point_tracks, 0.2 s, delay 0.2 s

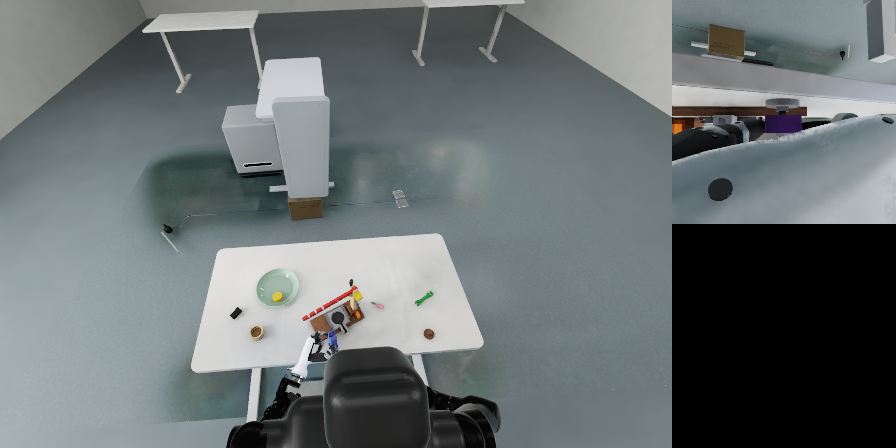R 31 553 1114, -43 -24 87, -86 39 -31, 22, tips -26 117 185, -32 165 206, -38 125 157, -59 130 148, -79 136 140. L -18 444 1096, 94 -32 9, -31 -75 59, 26, tips 10 115 197, 12 176 203, 23 127 151, 45 133 146, 66 138 140. Camera 1238, -2 -65 -76
0: (359.5, 390.5, 1.010)
1: (348.7, 364.5, 1.121)
2: (339.4, 370.5, 1.108)
3: (-0.026, 0.117, 0.185)
4: (-0.032, 0.165, 0.206)
5: (-0.038, 0.125, 0.157)
6: (-0.059, 0.130, 0.148)
7: (-0.079, 0.136, 0.140)
10: (301.1, 352.5, 1.086)
11: (329.4, 335.2, 1.110)
12: (333.1, 347.2, 1.083)
13: (0.010, 0.115, 0.197)
14: (0.012, 0.176, 0.203)
15: (0.023, 0.127, 0.151)
16: (0.045, 0.133, 0.146)
17: (0.066, 0.138, 0.140)

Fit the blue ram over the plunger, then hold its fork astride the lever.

0: (359.5, 390.5, 1.010)
1: (346.3, 366.1, 1.117)
2: (341.8, 368.9, 1.111)
10: (301.3, 352.9, 1.089)
11: (330.6, 338.9, 1.106)
12: (332.2, 344.1, 1.094)
14: (0.012, 0.177, 0.203)
